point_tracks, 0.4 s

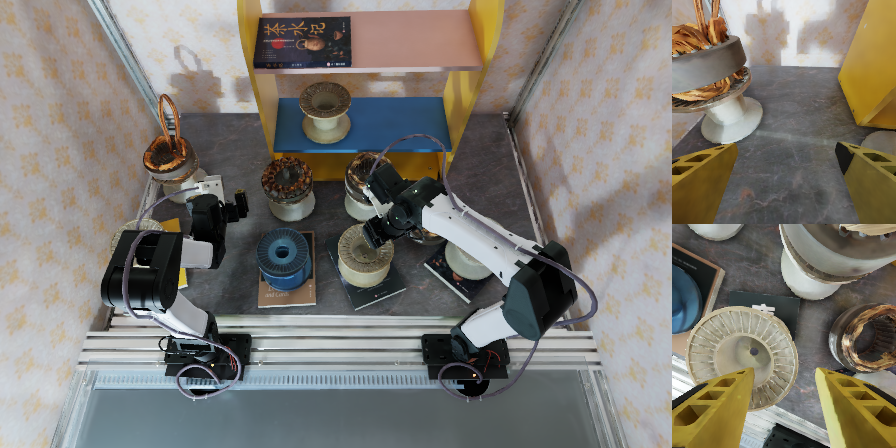R 118 20 909, -12 26 96, 88 -43 23, 58. L -315 -78 1032, -14 -62 78, 99 -13 7, 93. Camera 949, -1 -48 -87
0: (399.3, 218.9, 0.794)
1: (371.3, 239.6, 0.900)
2: (398.9, 225.6, 0.918)
10: (215.4, 222.4, 0.938)
11: (241.0, 192.7, 1.036)
12: (198.9, 198.0, 1.027)

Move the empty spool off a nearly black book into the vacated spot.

0: (393.9, 227.1, 0.839)
1: (368.3, 246.6, 0.945)
2: (394.4, 232.8, 0.963)
10: (215.4, 222.4, 0.939)
11: (241.0, 192.7, 1.036)
12: (198.9, 198.0, 1.027)
